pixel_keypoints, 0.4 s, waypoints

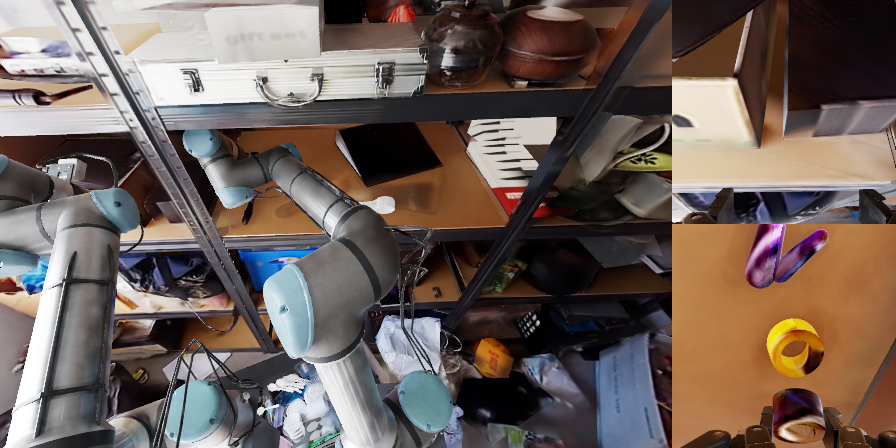R -297 -202 935, -1 -6 100, -100 4 0, 37. L -535 -9 721, 3 23 97, 100 -3 -2, 88. Camera 637, -2 -67 -74

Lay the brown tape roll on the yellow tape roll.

R400404529415415526409415526
